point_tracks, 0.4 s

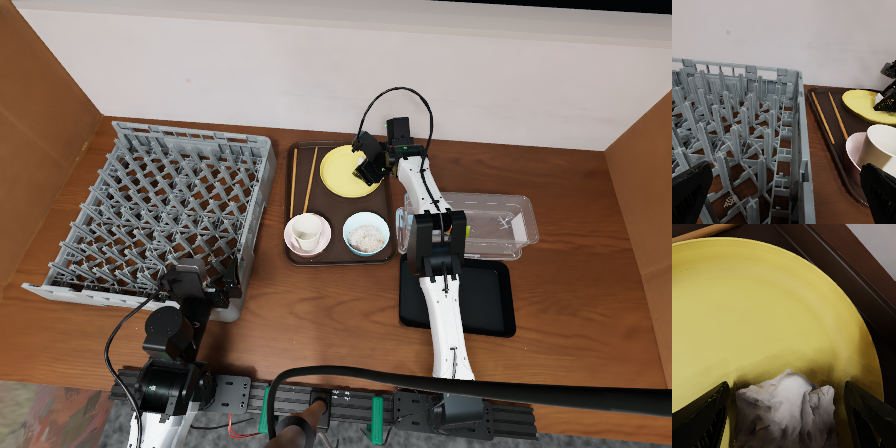R 81 -171 1016, -47 -6 88, 62 -74 28, 70. L -255 76 715, 9 -80 59, 100 4 -9, 91. Camera 849, 1 -46 -89
0: (388.0, 161.9, 0.910)
1: (354.4, 176.6, 1.004)
2: (372.5, 155.6, 1.028)
10: (193.9, 316.3, 0.644)
11: (239.0, 262.0, 0.710)
12: (187.2, 259.3, 0.720)

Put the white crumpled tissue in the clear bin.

0: (388.0, 163.9, 0.916)
1: (356.1, 177.5, 1.012)
2: (372.2, 159.7, 1.034)
